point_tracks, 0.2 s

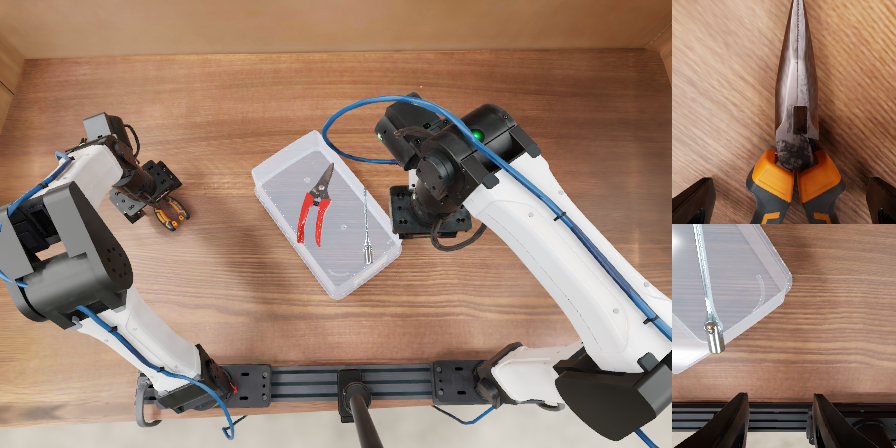R 123 6 588, 0 31 95, 100 -3 1, 33. L -385 -54 829, -11 19 98, 72 -66 21, 77. Camera 788, 0 -31 -95
0: (436.0, 198.5, 0.474)
1: (399.6, 228.4, 0.588)
2: (434.1, 227.4, 0.588)
10: (134.8, 182.4, 0.712)
11: (175.4, 184.5, 0.839)
12: (138.3, 213.9, 0.818)

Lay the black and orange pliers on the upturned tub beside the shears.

0: (436.0, 198.5, 0.474)
1: (399.3, 228.4, 0.588)
2: (434.4, 227.4, 0.588)
10: (135.5, 183.0, 0.713)
11: (176.5, 185.9, 0.840)
12: (139.1, 215.0, 0.819)
